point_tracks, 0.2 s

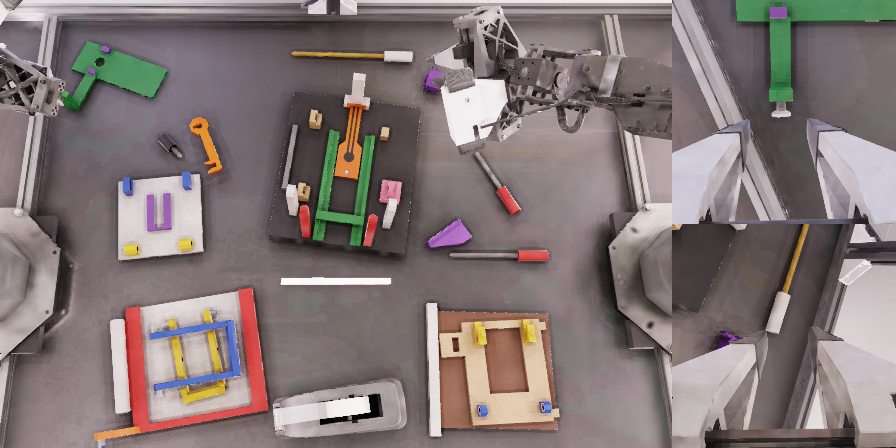R 138 -195 758, -57 -23 79, -30 -83 -46, 23. L -390 -181 788, 12 -8 99, 93 34 -9, 31. Camera 798, 1 -30 -96
0: (523.4, 72.4, 0.664)
1: (449.2, 85.0, 0.768)
2: (442.0, 52.7, 0.748)
10: (-27.2, 70.7, 0.670)
11: (55.8, 92.4, 0.786)
12: (21.3, 79.9, 0.791)

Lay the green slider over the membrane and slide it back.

0: (548.2, 71.6, 0.675)
1: (464.5, 80.1, 0.772)
2: (463.3, 46.5, 0.753)
10: (-25.6, 74.2, 0.672)
11: (56.9, 96.4, 0.789)
12: (22.2, 83.9, 0.793)
